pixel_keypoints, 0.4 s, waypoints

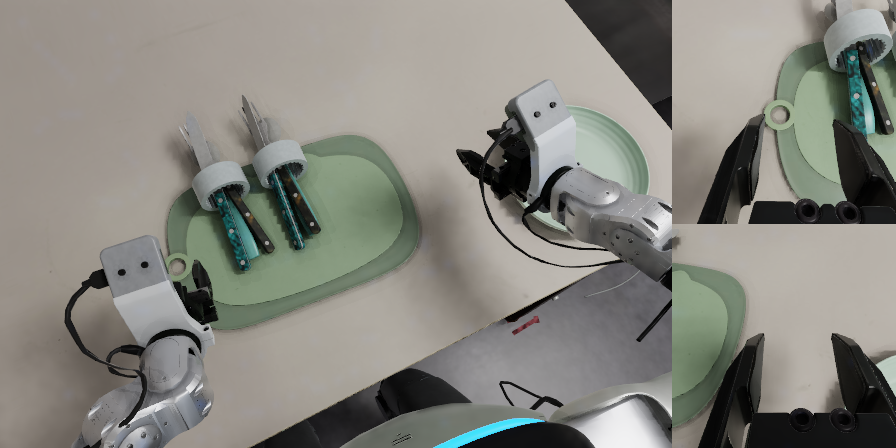R 174 -96 651, -48 -48 73, 83 -51 21, 44. L -181 54 597, -24 -51 83, 96 -25 13, 44. Camera 675, 0 -37 -93

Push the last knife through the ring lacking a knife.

R717446500622399501659365500 L303716470343580472280605474
